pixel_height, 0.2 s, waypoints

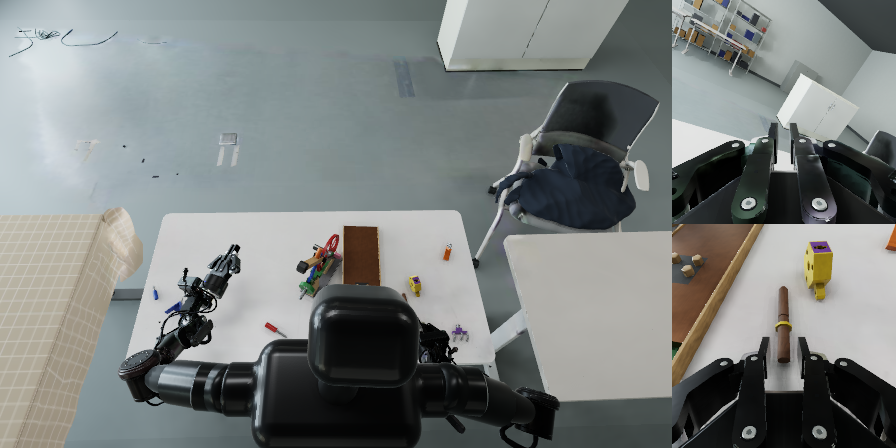R 279 1236 412, -13 55 83, 99 0 16, 29. L -314 1096 607, 32 0 95, 82 -50 -28, 13. Camera 1267, 1 84 54, 100 -2 0

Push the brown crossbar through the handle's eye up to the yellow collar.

R412320028501500500501 L235249171500500500501
